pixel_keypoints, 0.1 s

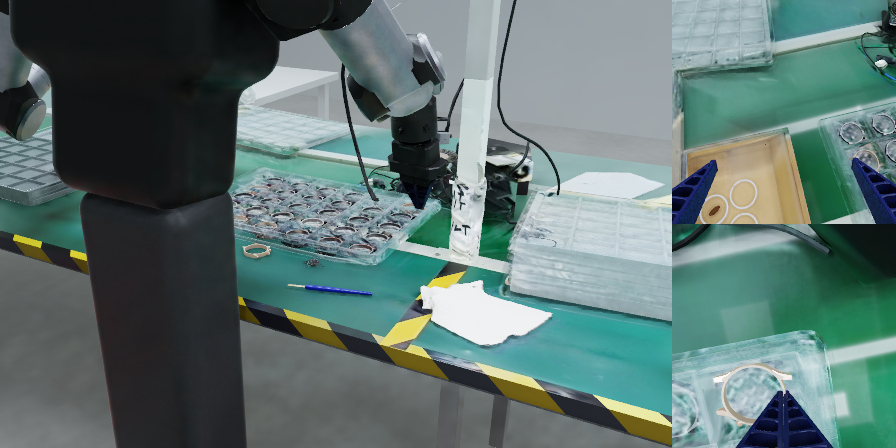R 170 -33 1370, 15 82 55, 78 24 -57, 3. L -312 -291 1463, 54 32 78, 74 26 -62, 103. Camera 524, 0 -92 -39

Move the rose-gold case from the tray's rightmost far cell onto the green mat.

R579392498581469497587471499
